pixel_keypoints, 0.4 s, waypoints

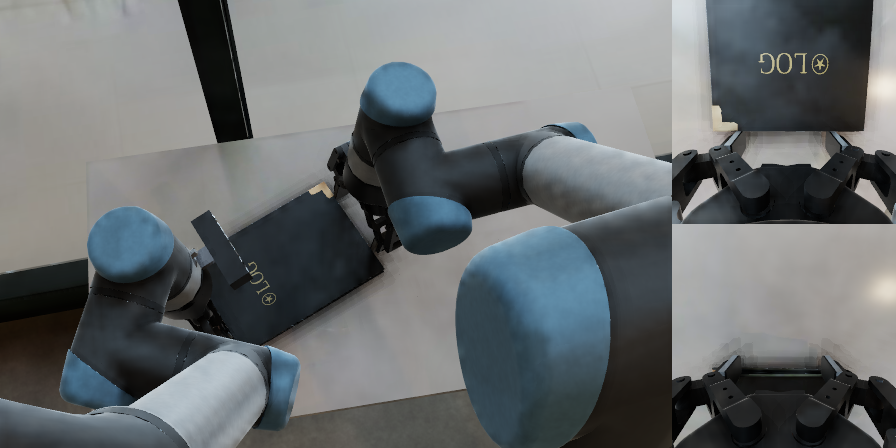R 32 -6 1100, -12 45 88, 53 78 -33, 85. L -167 111 1052, 11 32 94, 54 77 -33, 85. Camera 1029, 0 -39 -92

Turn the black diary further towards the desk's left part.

R512409508475444503530518509 L351629487403699493349616487
